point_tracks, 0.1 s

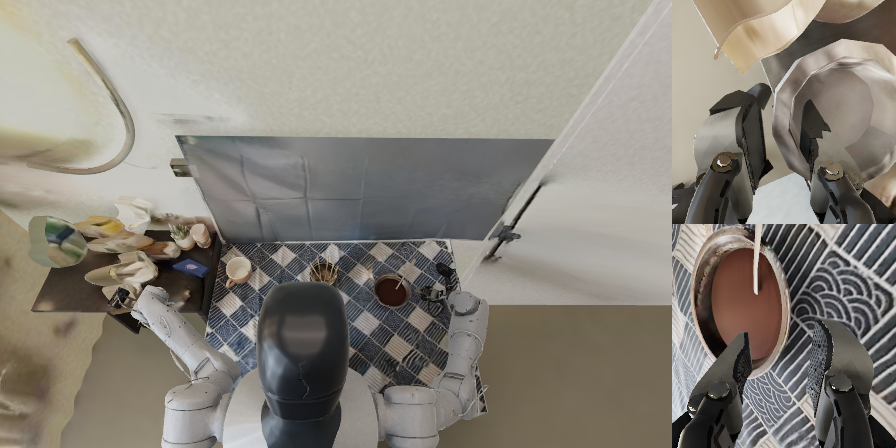R 335 266 1449, -51 -6 86, 77 40 49, 36. L -697 310 1360, -46 24 85, 34 -84 42, 17. Camera 1424, 3 -56 -82
0: (443.4, 298.1, 1.346)
1: (415.6, 288.8, 1.435)
2: (424.9, 293.1, 1.463)
10: (149.8, 305.7, 1.257)
11: (151.6, 302.6, 1.368)
12: (146.2, 311.9, 1.352)

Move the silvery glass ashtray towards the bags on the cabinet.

0: (443.4, 298.1, 1.346)
1: (415.7, 288.8, 1.436)
2: (424.8, 293.1, 1.462)
10: (150.4, 305.9, 1.260)
11: (153.6, 301.2, 1.374)
12: (146.0, 314.1, 1.352)
